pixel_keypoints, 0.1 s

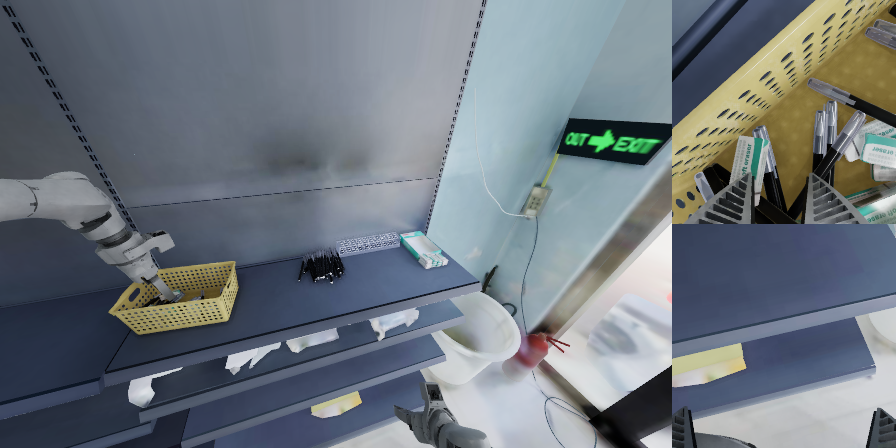R 259 605 668, 1 50 86, 100 -2 0, 119. L -550 225 664, 3 79 62, 85 30 -42, 35. Base. Camera 593, 0 -86 -50

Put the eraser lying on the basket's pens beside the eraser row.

R593794500557776500600775500 L309565501336608497326595504 B500500500
